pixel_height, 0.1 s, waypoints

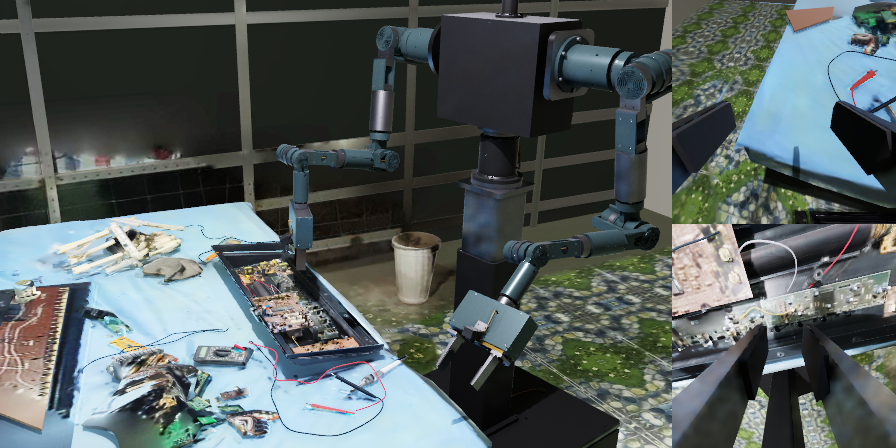R -95 769 1806, -3 100 0, -17 0 99, 27. L 237 751 1229, -59 66 -47, -61 2 79, 80. Base. Camera 880, 0 34 94, 100 0 0

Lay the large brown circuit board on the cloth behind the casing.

R299263111499499501499 L460372129500500500500 B505500505
